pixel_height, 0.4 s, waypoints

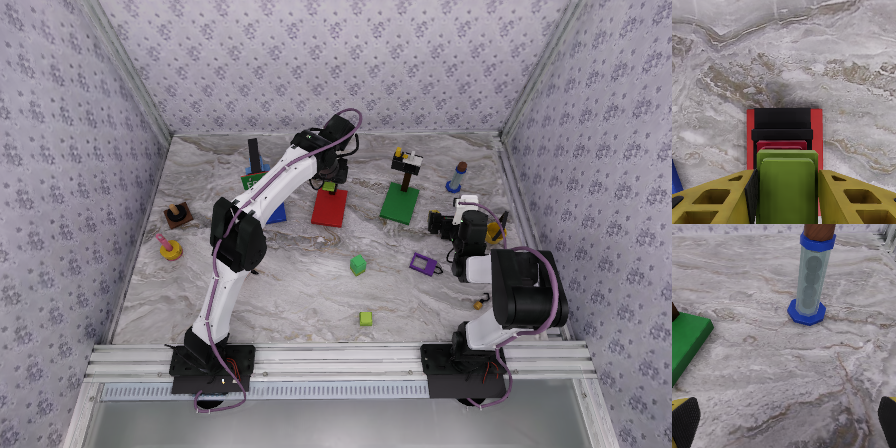R 328 886 549, 9 45 89, 100 -4 -8, 93. L -19 808 631, 8 89 45, 98 0 -17, 31. Camera 957, -1 86 50, 100 1 0

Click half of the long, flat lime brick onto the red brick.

R454214070500500500500 L330174146500499500488
